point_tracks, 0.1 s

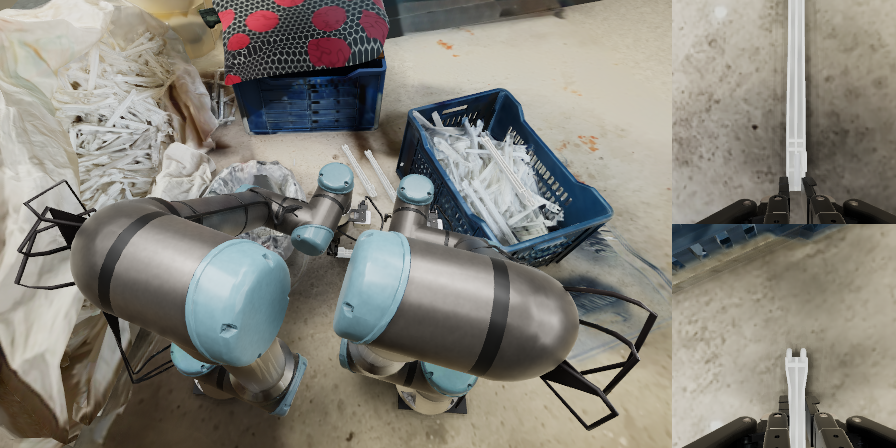R 174 87 1037, 2 52 85, -7 85 -52, 16. L -8 64 1029, -3 52 85, -7 85 -52, 14. Camera 953, 0 -52 -85
0: (404.0, 233.7, 0.934)
1: (398.0, 249.2, 1.046)
2: (398.2, 260.8, 1.028)
10: (334.3, 224.6, 0.926)
11: (332.7, 252.4, 1.020)
12: (333.6, 241.8, 1.037)

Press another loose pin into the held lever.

0: (404.0, 233.6, 0.934)
1: (398.0, 251.7, 1.042)
2: (398.1, 258.2, 1.032)
10: (334.3, 224.6, 0.926)
11: (332.9, 250.3, 1.023)
12: (333.4, 243.9, 1.034)
